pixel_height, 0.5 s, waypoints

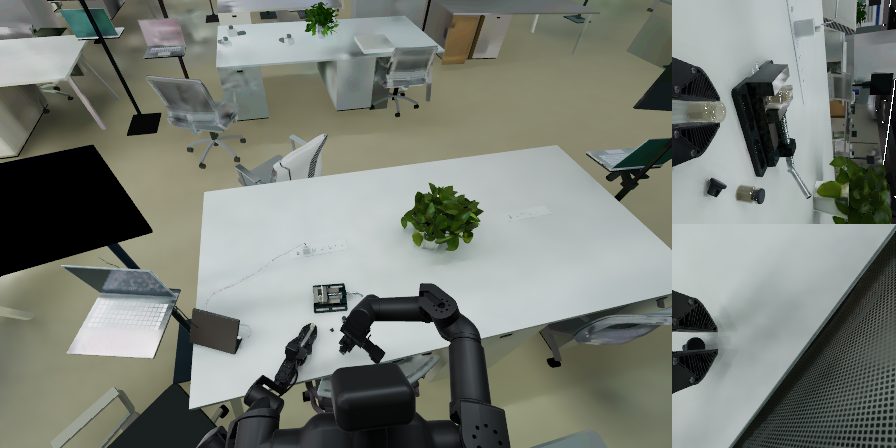R 59 1272 423, -11 99 8, -63 -1 -78, 17. L -77 1286 515, 40 21 89, 91 0 -41, 21. Camera 1301, 1 76 65, 100 -2 0

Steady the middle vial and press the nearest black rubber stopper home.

R345347043501500500483 L312328015500500500479
